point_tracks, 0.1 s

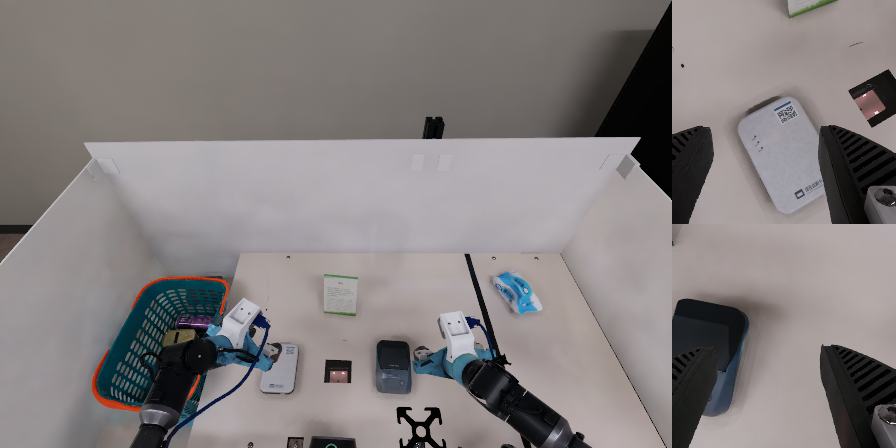R 232 283 783, -6 11 99, 99 -13 8, 60. L -170 270 806, 35 17 92, 85 36 -39, 61. Camera 1074, -3 -70 -71
0: (461.5, 365.5, 0.664)
1: (421.9, 352.4, 0.780)
2: (456.1, 346.9, 0.786)
10: (230.1, 349.1, 0.696)
11: (276.5, 349.5, 0.790)
12: (249.5, 332.3, 0.822)

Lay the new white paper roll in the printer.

done
